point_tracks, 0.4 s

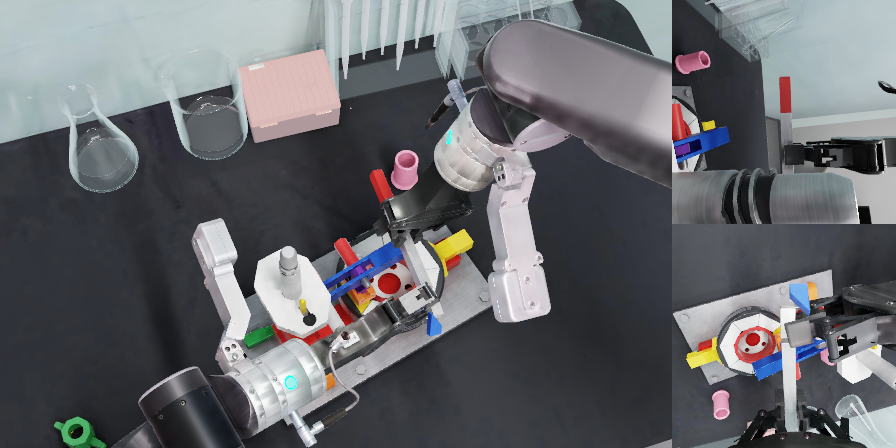R 69 9 964, -31 45 84, -90 16 -41, 11. L 81 76 944, 79 -37 49, 32 -44 -84, 11. Camera 1089, 0 -44 -90
0: (457.0, 172.6, 0.864)
1: (420.3, 230.5, 0.971)
2: (393.1, 235.8, 0.958)
10: (321.7, 358.5, 0.885)
11: (427.1, 297.1, 0.931)
12: (414.8, 309.2, 0.957)

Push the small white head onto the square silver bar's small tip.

0: (446.2, 167.9, 0.867)
1: (411.6, 231.1, 0.971)
2: (393.8, 235.2, 0.963)
10: (321.1, 361.1, 0.886)
11: (423.1, 297.7, 0.936)
12: (416.1, 306.4, 0.952)
